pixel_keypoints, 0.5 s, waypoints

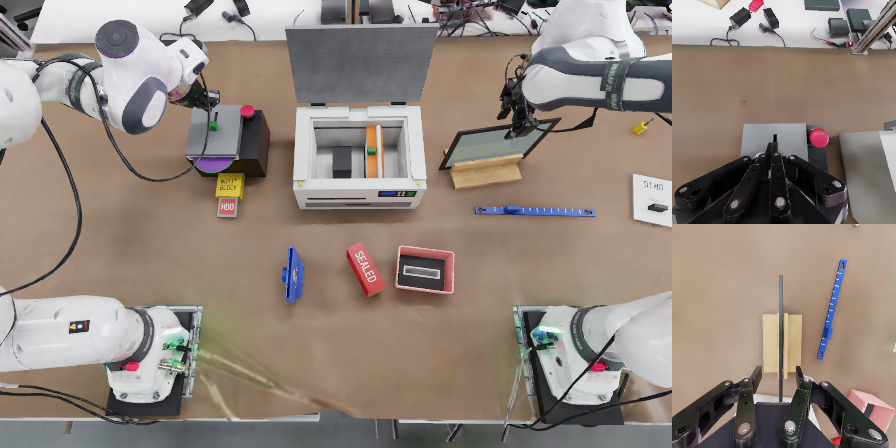R 426 -245 858, 3 36 93, 15 92 -36, 55. L -337 -308 898, 4 -4 100, 100 0 -4, 1. Camera 938, -2 -32 -95

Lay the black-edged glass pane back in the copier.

R691311510661341510672381507 L351302500376326500370326500
